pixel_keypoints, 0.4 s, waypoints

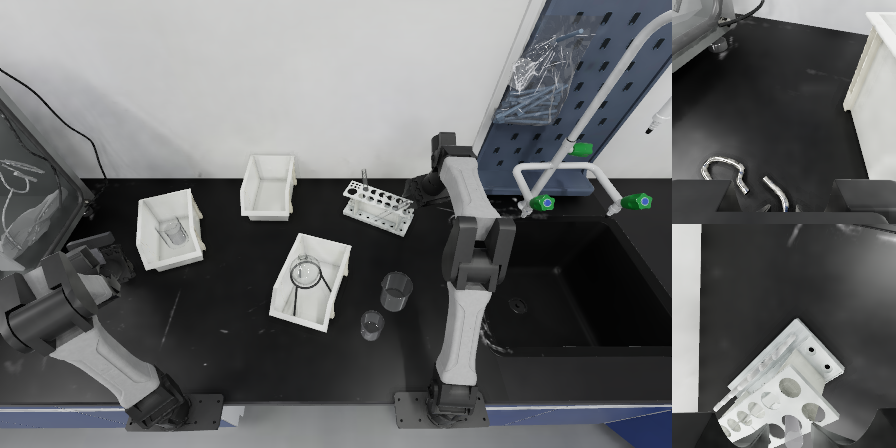R 208 -66 920, -7 27 96, 26 93 -25, 36. L -613 129 921, -32 -32 89, 93 -29 23, 22. Camera 812, 0 -62 -78

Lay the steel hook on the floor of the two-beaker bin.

R583445504568457503573479505 L281595505303561505284569503
